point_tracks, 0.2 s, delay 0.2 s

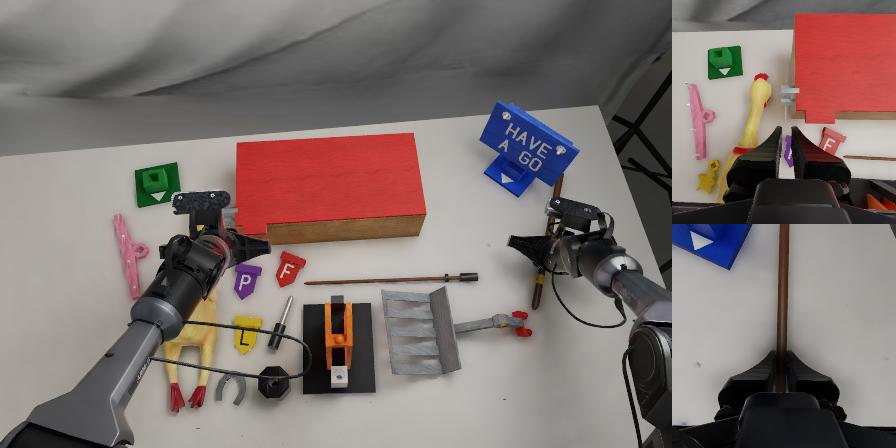R 385 57 952, 13 8 99, 94 30 -15, 11. L -182 28 850, -3 -12 99, 100 -5 3, 12. Camera 899, 0 -43 -90
0: (566.2, 253.8, 0.833)
1: (537.6, 252.4, 0.954)
2: (554.8, 257.6, 0.949)
10: (209.1, 253.9, 0.731)
11: (234.3, 240.4, 0.851)
12: (214.8, 241.4, 0.850)

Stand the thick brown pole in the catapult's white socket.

0: (588.3, 241.2, 0.785)
1: (560.9, 243.9, 0.904)
2: (572.9, 246.7, 0.900)
10: (209.1, 253.9, 0.731)
11: (234.4, 240.4, 0.851)
12: (214.7, 241.4, 0.850)
